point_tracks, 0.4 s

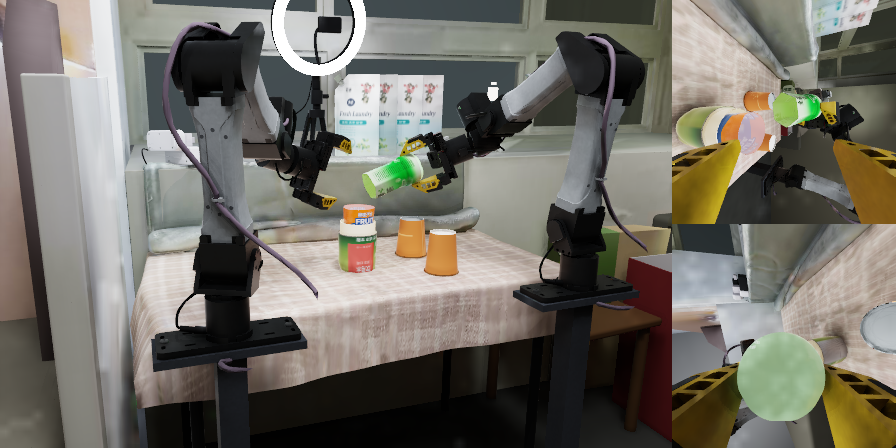R 165 -122 1216, -92 35 19, 38 91 16, 66. L 4 -100 1130, 70 16 69, 31 -94 -10, 93. Camera 353, 0 -98 -22
0: (463.6, 148.2, 1.193)
1: (404.0, 150.3, 1.209)
2: (417.9, 186.6, 1.223)
10: (293.6, 160.7, 1.047)
11: (346.7, 148.2, 1.124)
12: (329.4, 201.0, 1.136)

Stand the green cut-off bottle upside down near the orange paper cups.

0: (486.0, 131.8, 1.199)
1: (427.9, 145.4, 1.215)
2: (446.3, 175.3, 1.244)
10: (308.8, 147.4, 1.045)
11: (360.8, 149.9, 1.130)
12: (328.2, 195.3, 1.140)
